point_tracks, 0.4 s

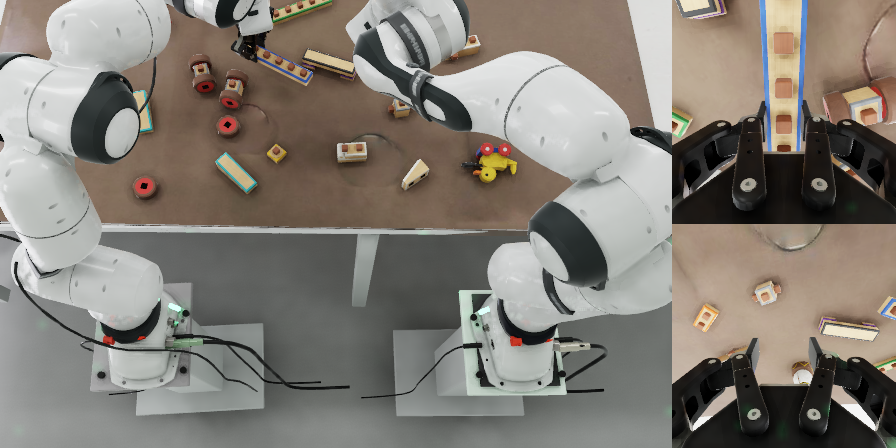R 112 -332 1161, 5 15 99, -98 -17 8, 55. L -181 -392 1317, -2 33 94, -49 82 -30, 32. Camera 1153, 0 -36 -93
0: (394.9, 30.1, 1.042)
1: (410.5, 61.7, 1.158)
2: (373.4, 56.0, 1.164)
10: (250.5, 16.4, 1.204)
11: (250.5, 60.1, 1.309)
12: (262.6, 43.6, 1.324)

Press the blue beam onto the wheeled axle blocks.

0: (394.9, 30.1, 1.042)
1: (410.6, 61.8, 1.158)
2: (373.2, 56.0, 1.164)
10: (225.0, 14.5, 1.179)
11: (233.5, 55.8, 1.287)
12: (235.3, 48.5, 1.294)
